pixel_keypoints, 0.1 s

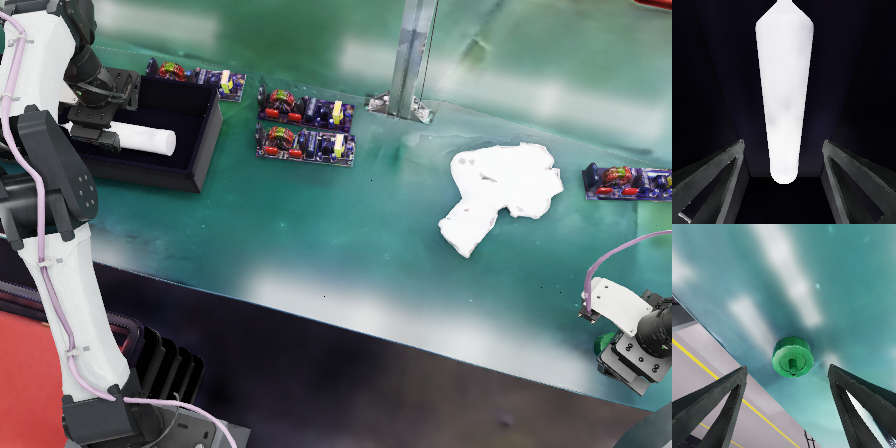R 411 179 744, -1 39 92, 69 -67 29, 79. L -360 -164 867, 2 39 92, 18 -91 38, 81. Camera 799, 0 -38 -92

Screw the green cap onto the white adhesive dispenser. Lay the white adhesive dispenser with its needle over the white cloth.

R829665523764723522798652518 L261299528301331523281400526
